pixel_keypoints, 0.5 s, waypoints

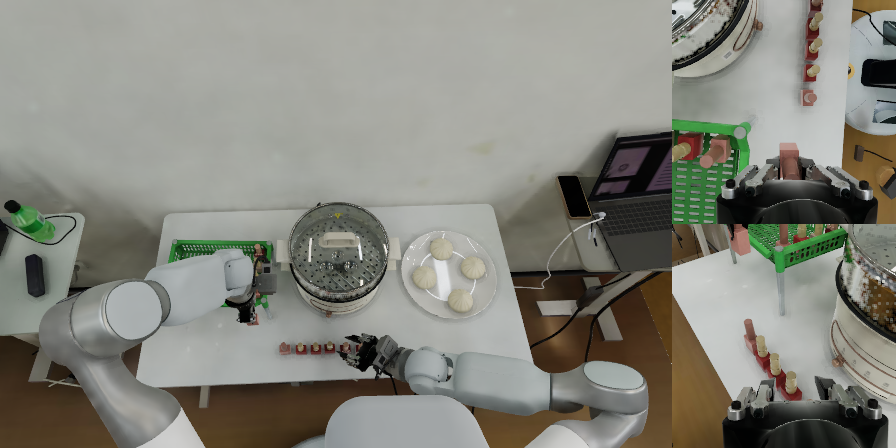R 22 335 1193, -61 1 79, 54 -72 43, 44. L -226 252 1164, -1 50 87, 7 86 -50, 21. Camera 1348, 1 -49 -87

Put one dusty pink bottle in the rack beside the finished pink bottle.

R572695504535689508550660508 L393572484402606488403589485
